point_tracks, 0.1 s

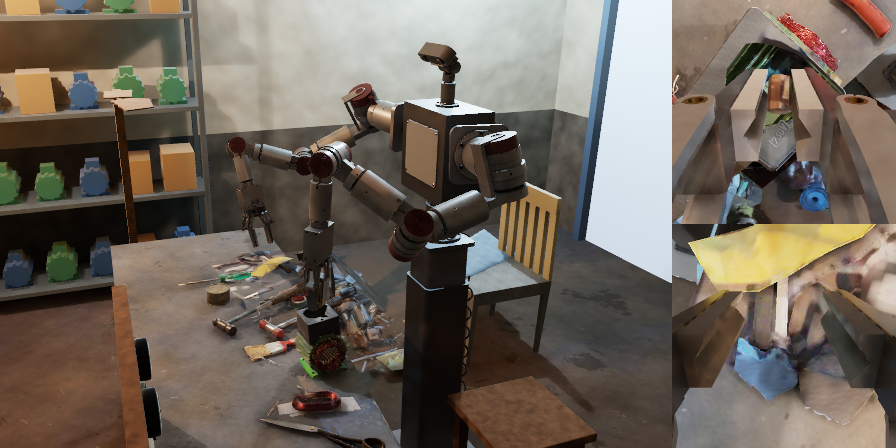R -254 64 2270, 26 97 0, -80 21 -56, 46. L -51 190 1590, -6 93 37, 42 -31 85, 13. Camera 899, 0 -94 -34
0: (254.1, 209.0, 2.270)
1: (270.9, 240.2, 2.288)
2: (254.7, 244.4, 2.251)
10: (317.6, 257.1, 1.546)
11: (318.2, 299.0, 1.604)
12: (312.1, 304.7, 1.576)

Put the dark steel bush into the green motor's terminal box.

0: (254.1, 209.0, 2.270)
1: (271.0, 240.2, 2.288)
2: (254.6, 244.5, 2.251)
10: (318.1, 261.5, 1.551)
11: (317.4, 304.4, 1.603)
12: (313.8, 307.8, 1.586)
